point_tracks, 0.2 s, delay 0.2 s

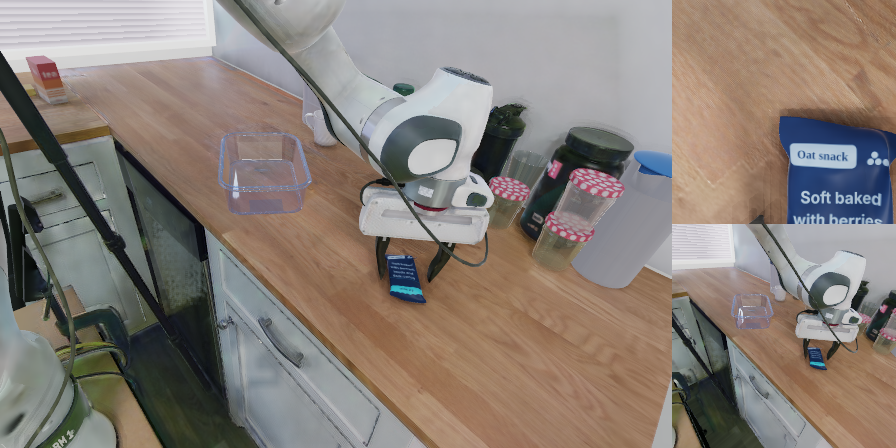R 128 85 660, -11 80 59, 99 9 6, 80. Camera 468, 10 -80 -60
0: (423.5, 217.0, 0.590)
1: (379.6, 268.9, 0.657)
2: (434.0, 273.4, 0.663)

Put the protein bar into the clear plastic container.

0: (419.0, 218.2, 0.593)
1: (375.8, 268.9, 0.662)
2: (430.1, 274.0, 0.667)
